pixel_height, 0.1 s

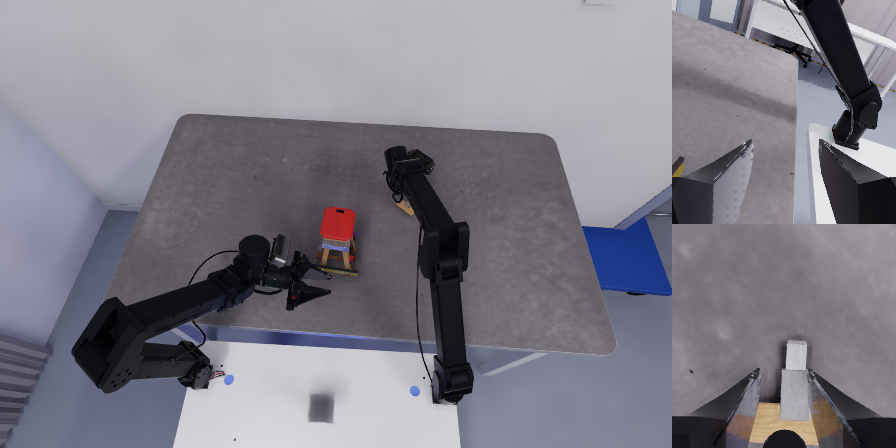R 236 923 651, 35 86 38, 74 0 -68, 29. L -21 798 303, 97 20 -9, -2 -35 -94, 42. Camera 973, 0 86 50, 100 0 0

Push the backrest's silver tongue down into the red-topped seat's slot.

R412193053499501499502 L326284175500500500501
